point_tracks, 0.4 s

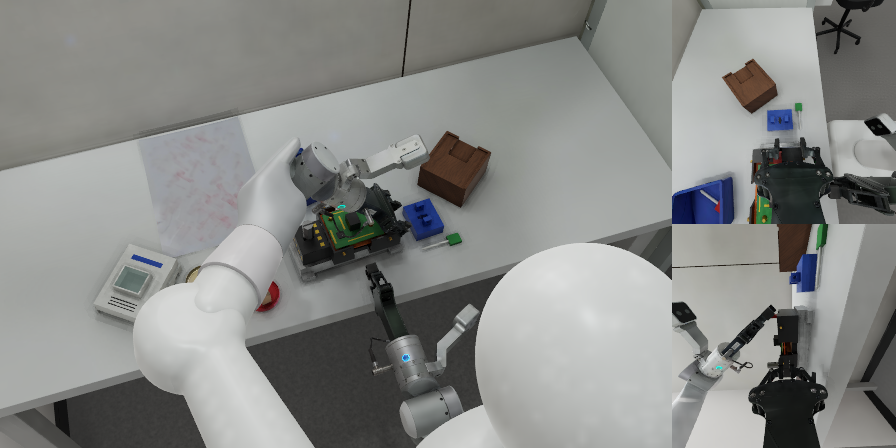R 64 86 1202, -32 -80 51, 0 53 85, 11. L 110 -16 1225, 61 22 76, 34 79 -50, 39. Camera 1119, 0 -54 -84
0: (398.0, 334.4, 1.142)
1: (373.3, 269.1, 1.189)
2: (372.5, 277.5, 1.215)
10: (358.6, 198.0, 1.134)
11: (404.6, 228.1, 1.211)
12: (391.7, 202.0, 1.240)

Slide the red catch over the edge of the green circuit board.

0: (398.0, 334.3, 1.141)
1: (373.3, 269.0, 1.189)
2: (372.5, 277.5, 1.215)
10: (355.2, 198.7, 1.132)
11: (401.5, 229.0, 1.208)
12: (388.4, 202.5, 1.238)
